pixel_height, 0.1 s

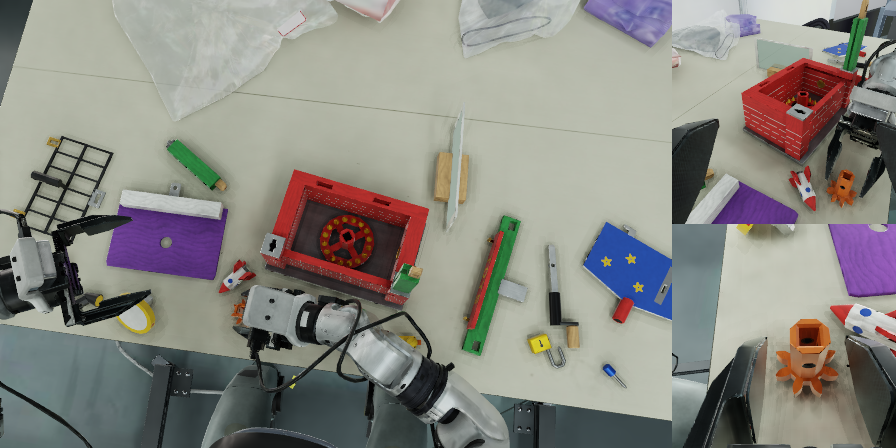R -125 806 78, -85 50 18, 21 1 98, 41. L -229 646 123, 94 14 32, 33 -1 -94, 82. Camera 837, 0 97 24, 100 0 0

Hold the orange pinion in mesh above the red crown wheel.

R243312026501500499501 L131257191500500500501
